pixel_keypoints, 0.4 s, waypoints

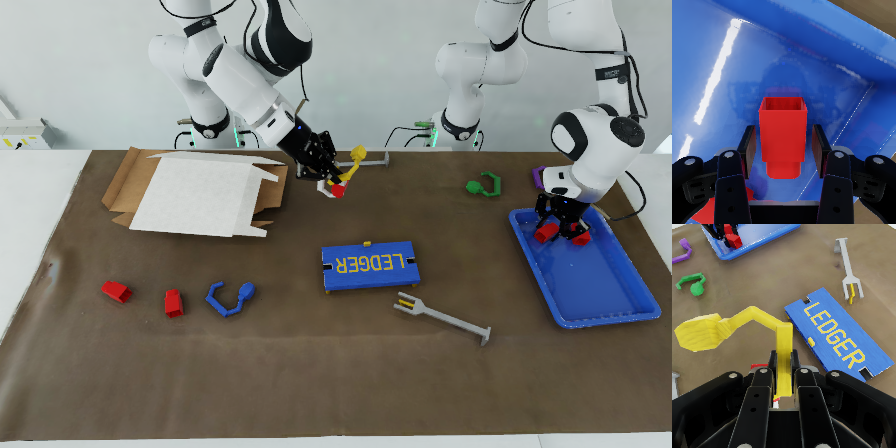R 1 -106 887, 67 57 48, -39 82 -43, 14. L 561 19 1048, -2 59 81, -52 -70 49, 47. Camera 876, 2 -58 -82

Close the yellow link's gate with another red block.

R462376500502424497499434504 L733468500707505491715516509
